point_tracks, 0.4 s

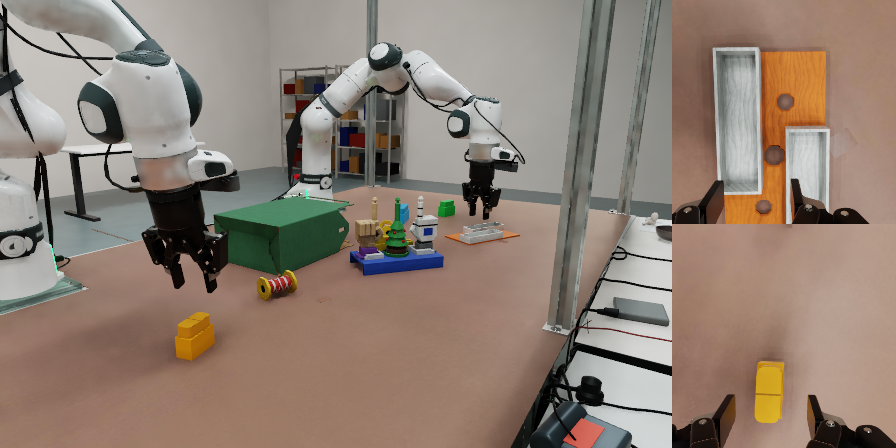R -229 98 768, 7 90 42, 95 8 -32, 59. L 450 -29 1485, 2 96 27, 47 23 -85, 54. Camera 397, 0 -97 -24
0: (179.8, 217.5, 0.717)
1: (174.8, 281.7, 0.780)
2: (216.2, 287.4, 0.755)
10: (481.5, 177.1, 1.453)
11: (487.8, 217.4, 1.454)
12: (470.6, 212.5, 1.517)

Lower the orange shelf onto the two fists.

0: (174.5, 232.4, 0.720)
1: (167.3, 297.2, 0.778)
2: (209.0, 303.5, 0.753)
10: (484.7, 179.6, 1.455)
11: (491.4, 219.8, 1.453)
12: (474.2, 215.1, 1.517)
